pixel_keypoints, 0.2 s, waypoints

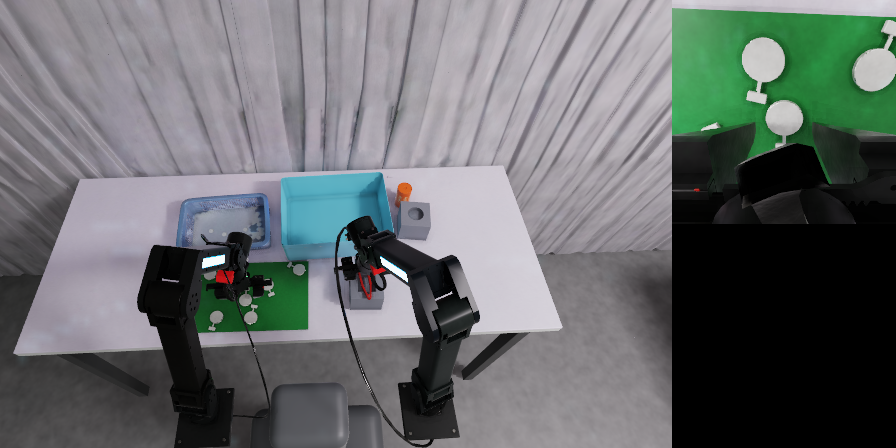R 76 128 1102, -6 31 95, -98 14 -11, 52. L -258 204 1144, -1 53 85, -100 5 -5, 53. Camera 1096, 1 -55 -83

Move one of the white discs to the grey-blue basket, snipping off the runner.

R534556500540567500516573501 L401582502397610501420607501
